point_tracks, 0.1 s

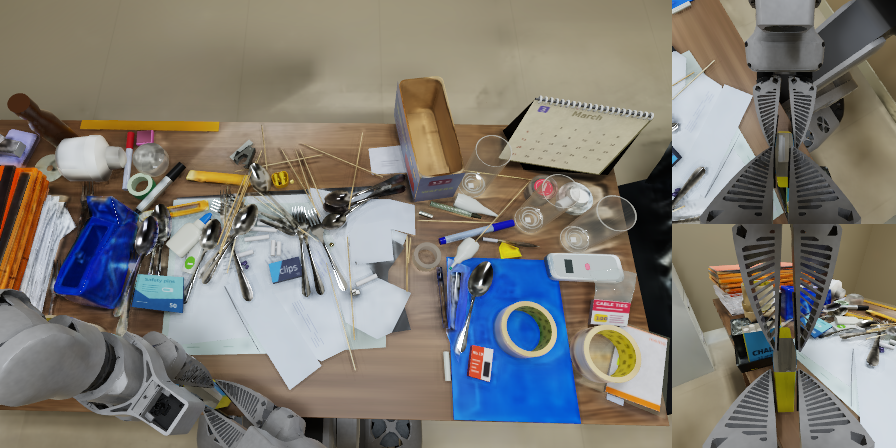R -193 280 715, -75 -27 61, 52 -80 29, 30. L -205 251 664, 19 44 88, -52 80 -29, 18. Camera 812, -1 -34 -94
0: (265.2, 439.0, 0.642)
1: (207.5, 411.4, 0.707)
2: (226.2, 383.1, 0.722)
10: (156.2, 380.3, 0.559)
11: (192.3, 402.0, 0.659)
12: (207.6, 379.0, 0.670)

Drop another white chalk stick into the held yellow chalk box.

0: (265.3, 439.0, 0.642)
1: (208.0, 410.9, 0.708)
2: (226.0, 383.6, 0.722)
10: (168.0, 371.0, 0.560)
11: (202.2, 394.7, 0.659)
12: (217.6, 371.1, 0.671)
